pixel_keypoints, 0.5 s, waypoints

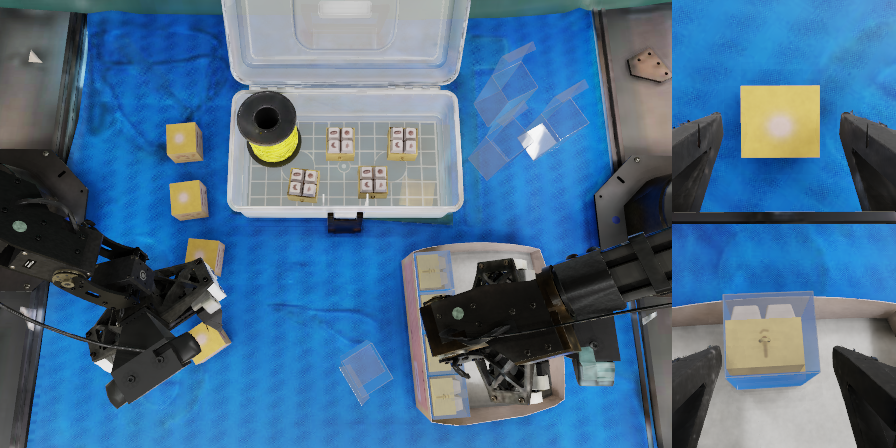R 243 127 564, 70 16 70, 2 97 -24, 56. L -182 146 587, 27 57 78, -82 56 -12, 56. Camera 678, 0 -20 -98

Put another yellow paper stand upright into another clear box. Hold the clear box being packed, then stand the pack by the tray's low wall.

R685522426685604450656678396 L300609499331699498385644499
